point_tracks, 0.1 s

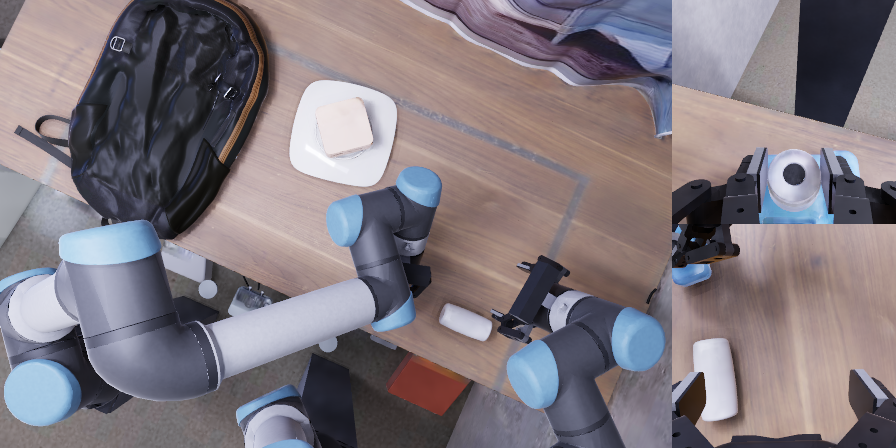R 303 116 1037, -30 -12 95, 51 -86 5, 85. L 105 148 1169, -12 74 66, -99 -15 -1, 31. Camera 1252, 0 -5 -100
0: (554.2, 308.2, 0.923)
1: (494.8, 316.7, 1.034)
2: (524.5, 264.7, 1.040)
10: (401.0, 256.2, 1.090)
11: (376.6, 297.4, 1.169)
12: (402.4, 301.2, 1.170)

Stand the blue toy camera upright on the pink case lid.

0: (554.3, 308.2, 0.923)
1: (494.7, 316.7, 1.034)
2: (524.5, 264.7, 1.040)
10: (402.2, 254.2, 1.071)
11: (385.8, 297.1, 1.151)
12: (396.3, 298.7, 1.151)
